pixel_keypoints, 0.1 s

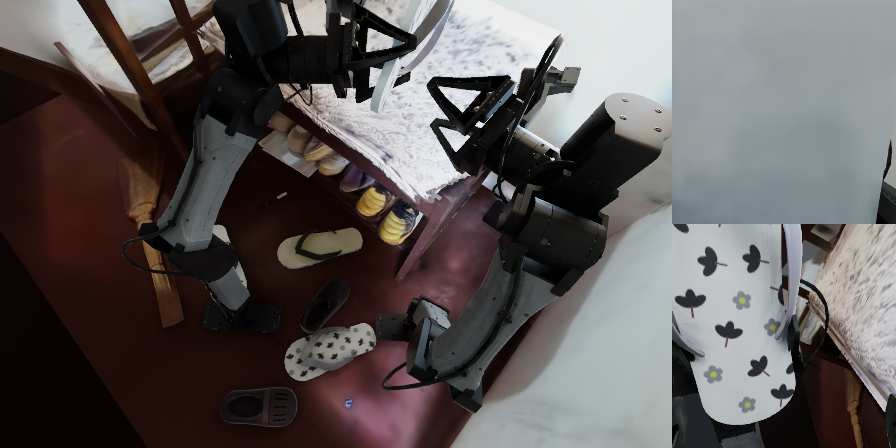R 136 -150 402, -69 -64 34, 32 16 94, 98. L 84 -209 395, 99 7 -14, -14 3 -99, 78. Camera 871, 2 -47 -88

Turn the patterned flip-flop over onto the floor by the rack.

R685411486601292481601362487 L480257518572229577569266473
